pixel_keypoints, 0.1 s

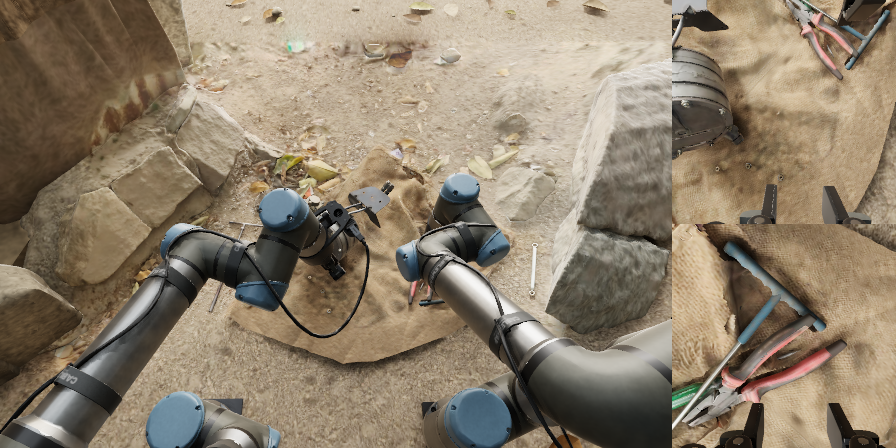R 251 102 1088, -3 60 80, -76 51 -41, 45. L -7 94 919, 28 38 88, 58 66 -47, 34. Camera 1110, -1 -55 -83

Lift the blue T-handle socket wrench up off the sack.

R610531518610559513589573521 L480535500505575498489548502
